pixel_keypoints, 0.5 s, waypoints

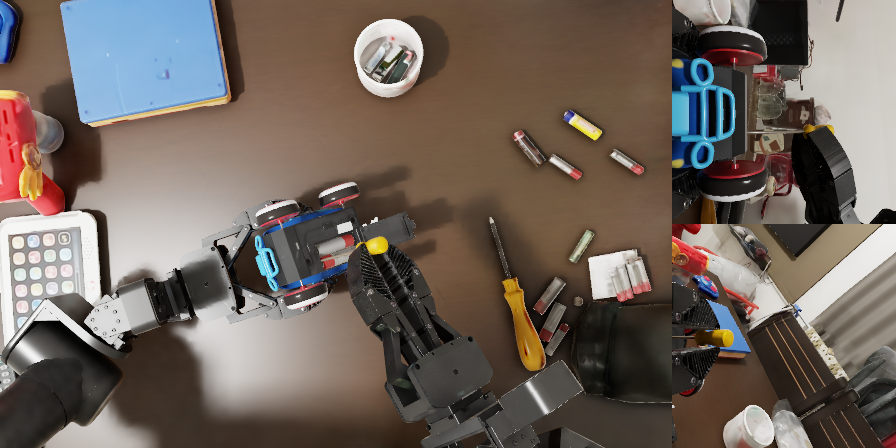R 34 32 644, -47 -84 27, 78 -25 57, 15. L -17 23 749, 94 -33 -4, 33 94 -4, 76. Camera 857, -8 -2 -100

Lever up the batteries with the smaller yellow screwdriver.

R607712488536549498551542484 L387582500493564501477497498
